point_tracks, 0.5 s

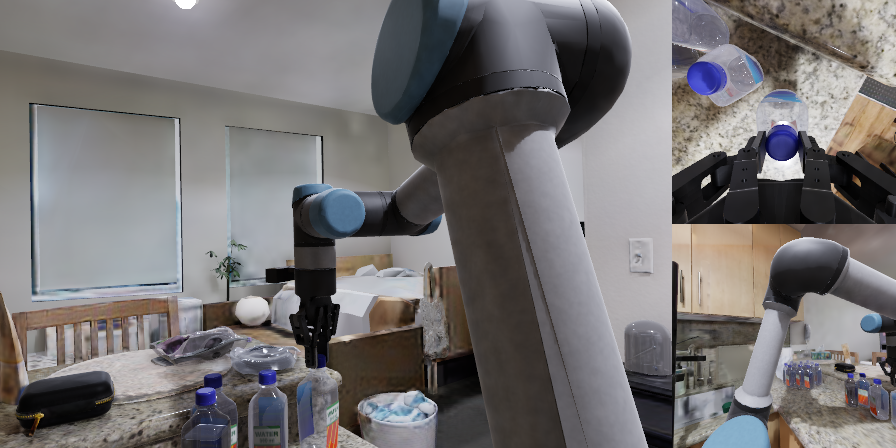R -34 234 813, 2 100 -2, 50 0 86, 30. Camera 422, -3 -100 1
0: (315.6, 287.4, 0.815)
1: (309.6, 358.0, 0.792)
2: (324.5, 351.1, 0.835)

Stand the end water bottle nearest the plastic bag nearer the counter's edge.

0: (315.7, 283.3, 0.815)
1: (309.6, 353.8, 0.792)
2: (324.5, 347.1, 0.834)
